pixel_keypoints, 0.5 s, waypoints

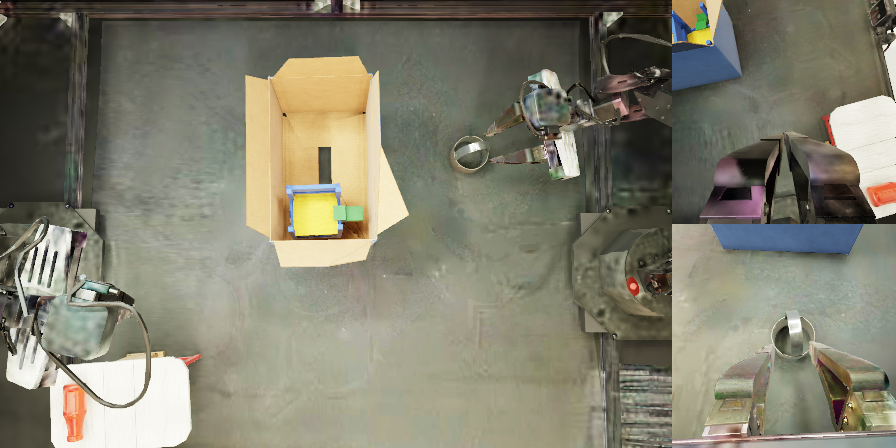R 240 -116 793, -71 21 67, -18 -98 12, 33. L -237 91 586, 48 17 86, -18 98 -9, 0. Camera 848, -1 -10 -99

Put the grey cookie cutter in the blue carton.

R716326429661403472649348473 L184613499287632500292606500
